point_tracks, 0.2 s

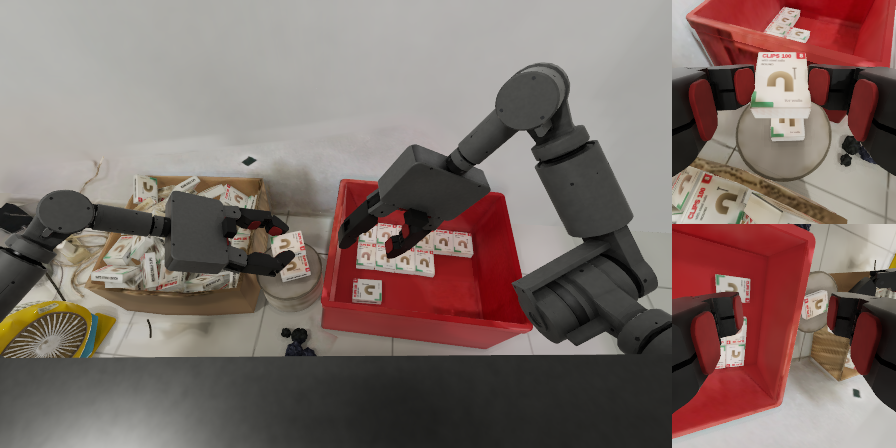R 78 48 762, -45 51 73, -89 -22 -39, 106. L -130 57 838, 75 18 64, 24 83 -51, 41. Base. Camera 968, -1 -57 -83
0: (398.5, 217.5, 0.674)
1: (390.4, 249.2, 0.787)
2: (345.3, 238.7, 0.737)
10: (243.8, 239.1, 0.762)
11: (288.4, 256.0, 0.823)
12: (284.7, 235.9, 0.854)
base: (0.000, 0.000, 0.000)

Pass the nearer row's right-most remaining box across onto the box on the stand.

0: (398.6, 217.5, 0.675)
1: (390.5, 249.2, 0.787)
2: (345.4, 238.8, 0.737)
10: (247.5, 241.7, 0.781)
11: (291.0, 255.8, 0.844)
12: (287.9, 239.3, 0.869)
